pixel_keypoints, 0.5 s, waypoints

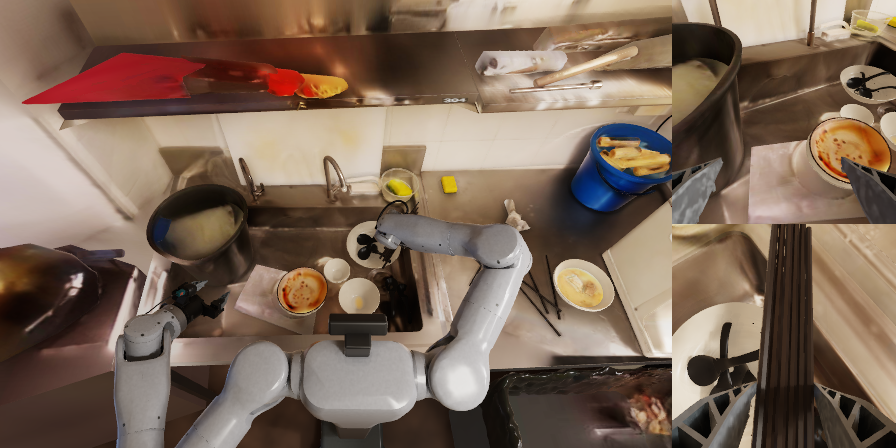R 210 54 1275, 21 17 96, 83 49 -27, 36. L -344 188 1047, 36 -33 87, 91 32 -26, 78. Camera 1302, -3 -55 -83

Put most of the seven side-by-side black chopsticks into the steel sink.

R530529556532537546536541553
